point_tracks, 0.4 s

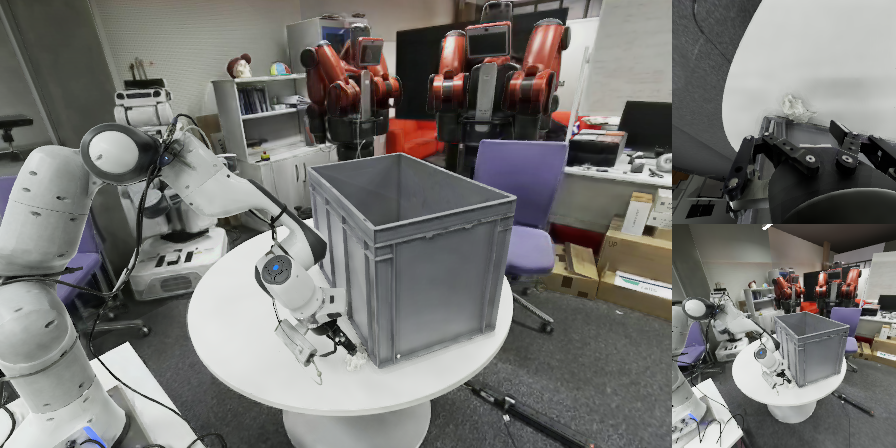R 20 321 897, 42 67 61, -61 -29 74, 86. Camera 742, -7 -91 -41
0: (323.8, 321.9, 0.824)
1: (356.7, 355.5, 0.858)
2: (331.5, 333.5, 0.936)

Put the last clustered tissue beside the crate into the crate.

0: (325.5, 324.7, 0.820)
1: (358.8, 358.6, 0.853)
2: (333.4, 336.5, 0.932)
